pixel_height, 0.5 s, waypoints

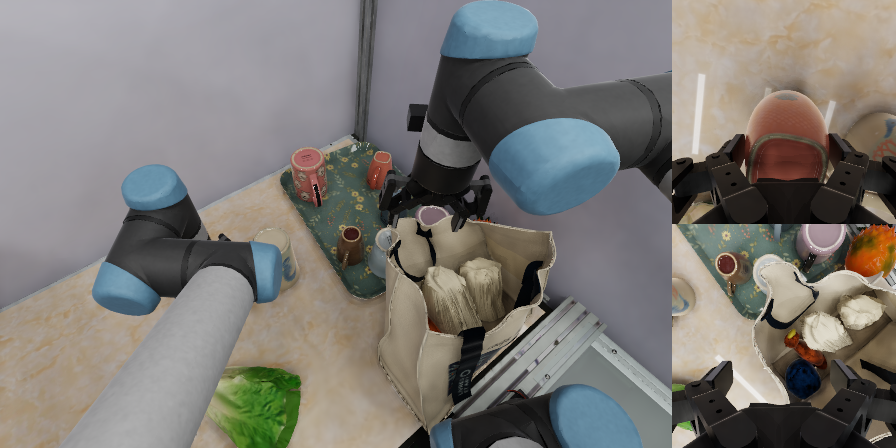R 133 449 329, -1 100 0, 100 1 -7, 85. L -253 658 334, 0 100 0, 65 0 76, 71. Camera 757, 0 81 59, 100 0 0

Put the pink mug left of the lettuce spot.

R424223308 L148363120500499500460
